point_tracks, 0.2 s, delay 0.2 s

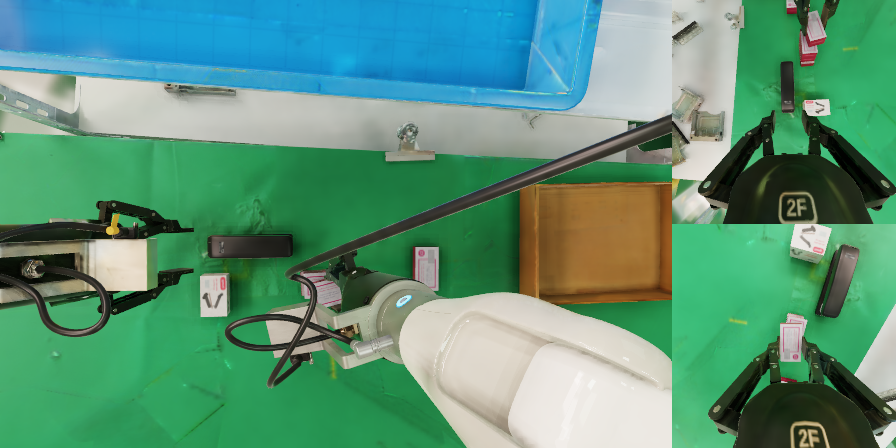R 0 91 610, -26 3 97, -24 -97 -3, 35. L -194 34 569, 45 -1 89, 1 100 1, 46. Camera 679, 9 1 -100
0: (364.1, 303.4, 0.495)
1: (341.2, 310.6, 0.611)
2: (331.2, 271.4, 0.610)
10: (94.6, 258.3, 0.462)
11: (183.2, 276.5, 0.569)
12: (182.5, 224.6, 0.568)

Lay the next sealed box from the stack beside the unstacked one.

0: (392.0, 308.1, 0.497)
1: (369.6, 313.6, 0.615)
2: (351.8, 283.6, 0.612)
10: (94.6, 258.3, 0.462)
11: (183.1, 276.9, 0.569)
12: (182.5, 224.3, 0.569)
